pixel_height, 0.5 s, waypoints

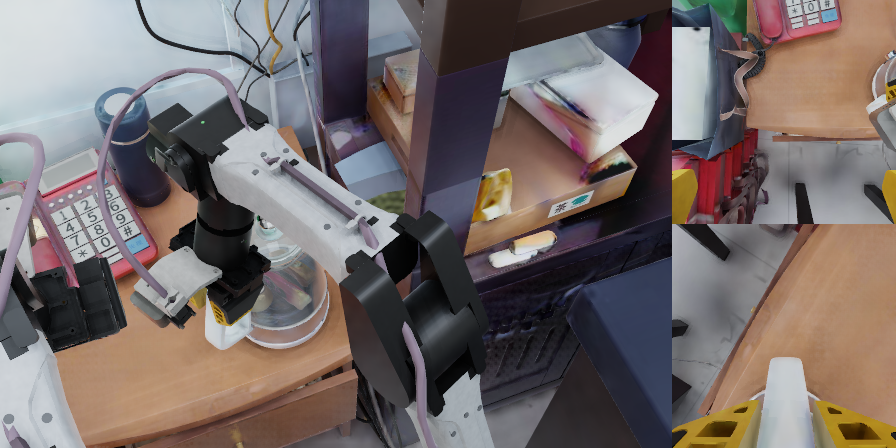R -136 765 399, -20 95 -26, -79 0 61, 25. L -258 601 300, -16 89 43, 94 0 35, 94. Camera 916, 0 83 55, 100 0 0

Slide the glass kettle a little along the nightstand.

R212309150498500501536 L035320315
